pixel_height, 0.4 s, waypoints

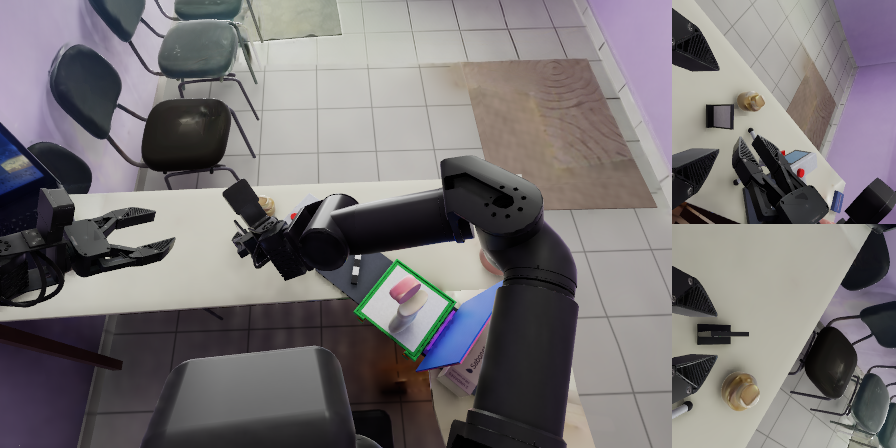R -191 800 381, -42 76 49, 76 0 65, 35. L -335 700 339, 62 57 53, 65 0 -76, 71. Camera 919, 0 89 45, 100 0 0

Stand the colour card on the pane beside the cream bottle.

R243230060500499499499 L163229219500500500501
